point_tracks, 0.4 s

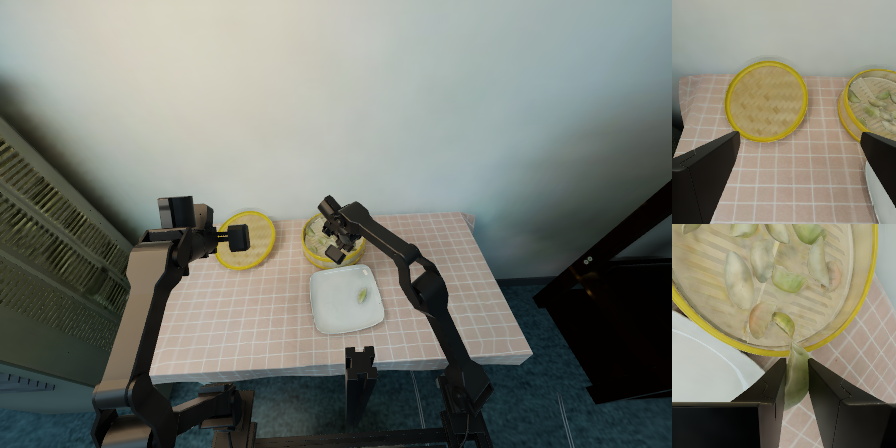R 52 62 900, 13 29 95, 62 -77 15, 11. L -298 30 670, -2 -12 99, 100 -8 1, 85. Camera 855, -3 -67 -74
0: (348.2, 233.0, 0.786)
1: (348.4, 245.3, 0.898)
2: (353.8, 238.3, 0.903)
10: (196.9, 244.8, 0.550)
11: (241.1, 234.1, 0.670)
12: (200.4, 237.2, 0.669)

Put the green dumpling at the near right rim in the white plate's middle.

0: (340.0, 259.6, 0.782)
1: (341.7, 268.8, 0.893)
2: (346.3, 262.8, 0.897)
10: (197.0, 244.9, 0.551)
11: (241.2, 234.2, 0.670)
12: (200.4, 237.3, 0.669)
